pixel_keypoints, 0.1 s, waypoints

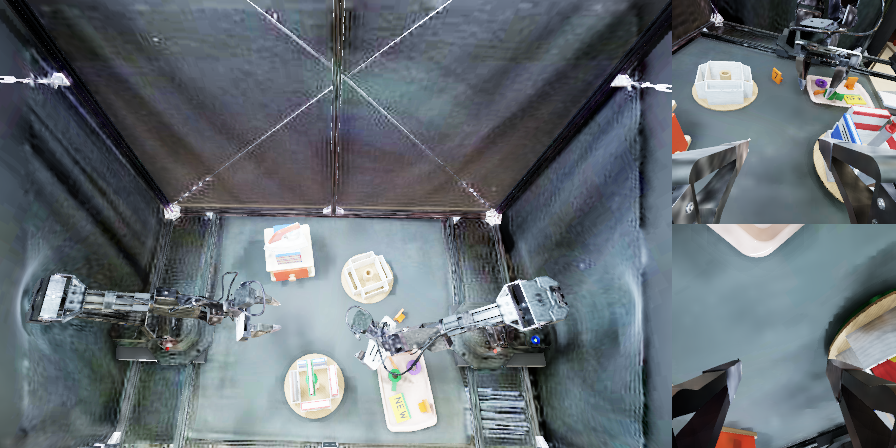R 81 360 1130, -50 32 80, -48 67 -57, 61. L -166 254 1063, 88 19 44, 12 80 -59, 61. Camera 1256, 2 -44 -90

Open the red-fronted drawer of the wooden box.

L399630503442653507439614508
